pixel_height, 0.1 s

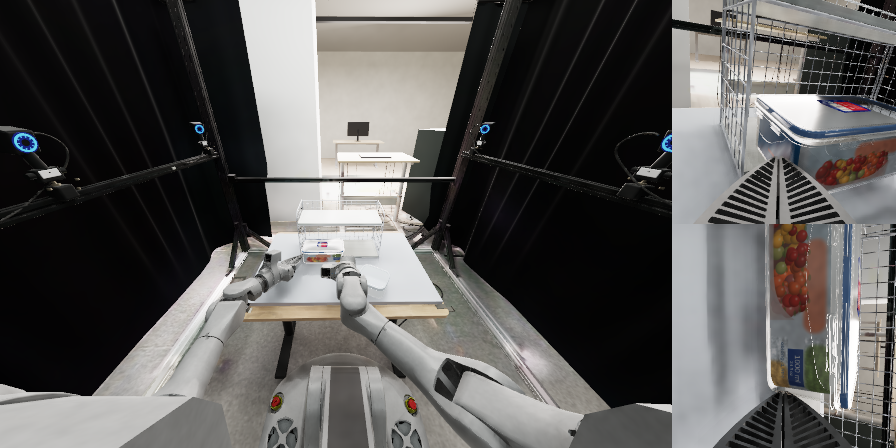R 41 570 672, 0 46 89, 0 -89 46, 0. L -160 564 683, 43 24 87, 90 -11 -42, 0. Base. Camera 621, 0 49 87, 100 0 0

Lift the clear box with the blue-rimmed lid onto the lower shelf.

R344259042501501500500 L302256050500500500500 B500500500
